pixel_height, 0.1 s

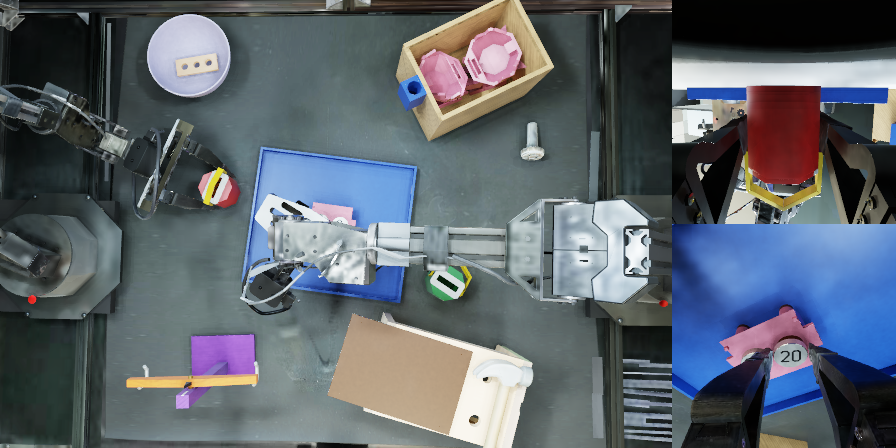R -52 805 53, 7 99 13, -83 -1 55, 26. L -212 821 110, 87 31 -39, 41 0 91, 50. Camera 853, -3 100 7, 100 3 0

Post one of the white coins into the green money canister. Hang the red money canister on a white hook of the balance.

R318224052500500501495 L222190032500500500492
